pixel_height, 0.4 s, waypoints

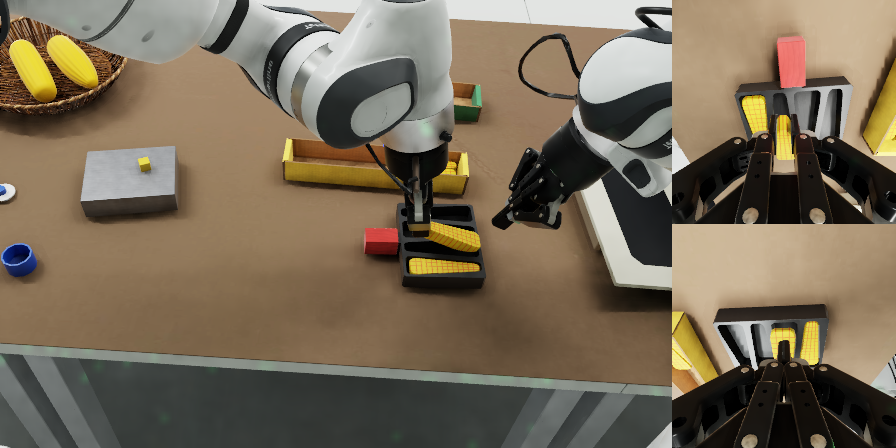R 245 635 578, -44 90 3, -6 1 -100, 0. L 140 654 584, 17 98 0, 7 -1 100, 16. Camera 721, 3 75 66, 100 -4 0

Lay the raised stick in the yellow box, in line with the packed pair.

R507221089499501498500 L394177104499497507484
